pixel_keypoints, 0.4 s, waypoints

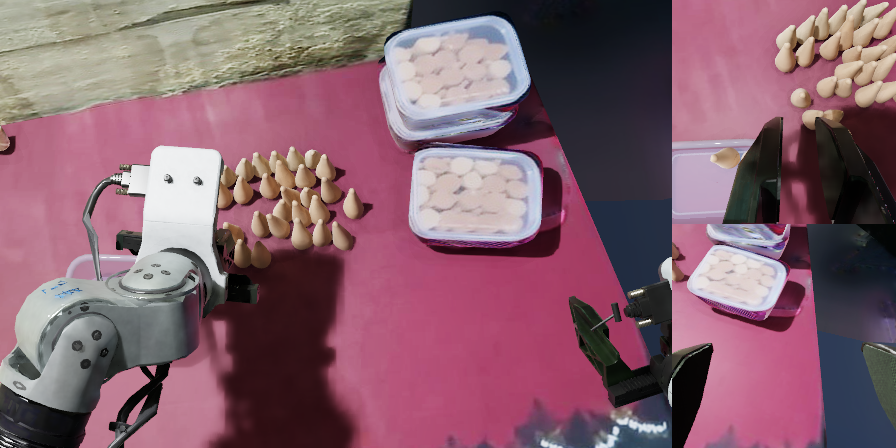R 213 48 629, -21 -50 84, 96 -25 9, 82. L -101 13 718, 8 -26 96, 99 9 -6, 18. Camera 746, 0 -37 -93

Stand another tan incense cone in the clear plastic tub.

R881772500732630500861574500 L481547553533469536484452538
